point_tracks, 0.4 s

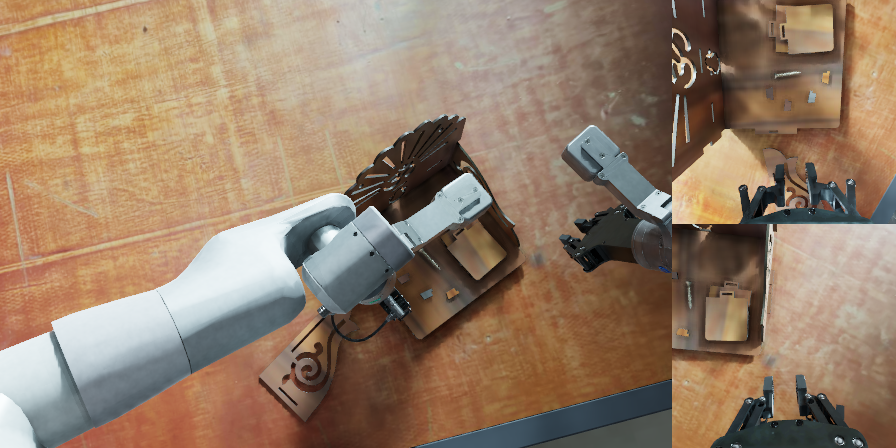R 292 13 992, -30 -5 95, 71 -68 18, 21. L 53 73 965, 15 15 98, 63 74 -21, 20. Camera 1075, 0 -27 -96
0: (644.0, 241.3, 0.877)
1: (567.9, 246.0, 0.988)
2: (589.9, 222.9, 0.995)
10: (370.5, 277.8, 0.847)
11: (392.2, 299.4, 0.960)
12: (370.3, 273.7, 0.969)

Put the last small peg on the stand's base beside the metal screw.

done
